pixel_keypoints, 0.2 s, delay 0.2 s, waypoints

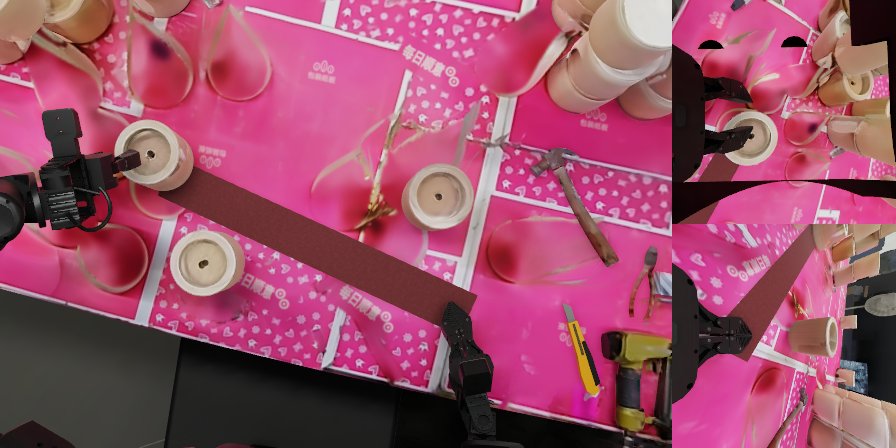R 235 176 1325, -13 -74 65, 98 -18 0, 0. L -408 -122 1209, -3 -26 96, 100 -9 0, 48. Camera 1352, 0 -4 -100

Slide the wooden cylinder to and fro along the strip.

R631708503609633505619631505 L261417503302397503262403503
